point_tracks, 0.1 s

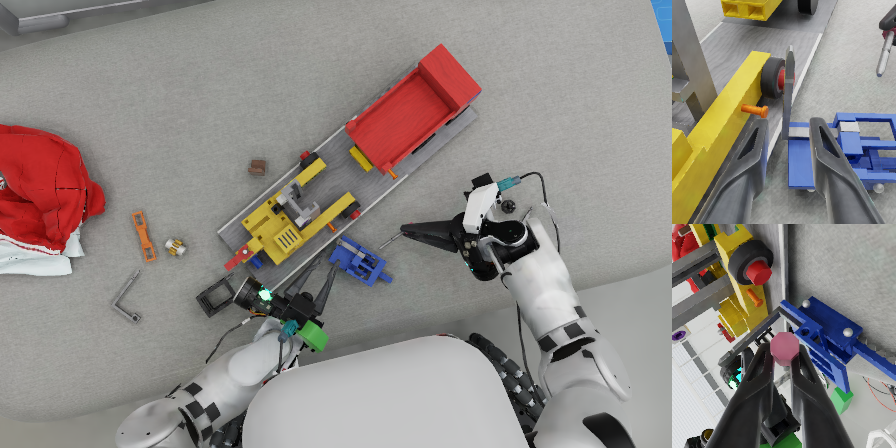R 105 7 977, -86 -11 49, 37 53 76, 9. L -12 55 961, 52 -82 26, 85 53 0, 20. Camera 1023, 1 -9 -100
0: (498.5, 239.5, 0.918)
1: (409.8, 223.6, 0.966)
2: (415.9, 234.7, 0.988)
10: (279.4, 341.5, 0.931)
11: (339.7, 272.8, 0.961)
12: (314.7, 257.0, 0.961)

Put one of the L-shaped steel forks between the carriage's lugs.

0: (498.5, 239.5, 0.918)
1: (410.7, 225.4, 0.969)
2: (414.9, 233.0, 0.984)
10: (279.4, 341.5, 0.931)
11: (340.5, 273.2, 0.961)
12: (314.0, 256.5, 0.961)
